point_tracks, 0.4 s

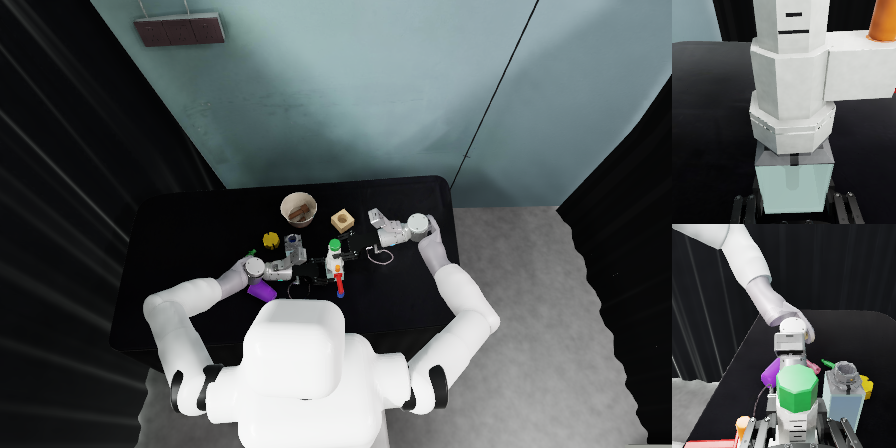R 0 78 1215, -96 25 9, -18 -86 48, 35. L -25 164 1360, 92 5 38, 15 87 -48, 56. Camera 1296, 1 -49 -87
0: (373.8, 239.6, 1.204)
1: (337.6, 257.3, 1.201)
2: (334.3, 241.5, 1.228)
10: (295.4, 271.3, 1.314)
11: (330.4, 281.8, 1.342)
12: (327.3, 261.5, 1.378)

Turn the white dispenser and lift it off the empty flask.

0: (374.8, 235.7, 1.183)
1: (336.8, 248.2, 1.189)
2: (335.7, 242.4, 1.198)
10: (295.7, 271.5, 1.313)
11: (329.8, 276.7, 1.351)
12: (328.4, 267.3, 1.368)
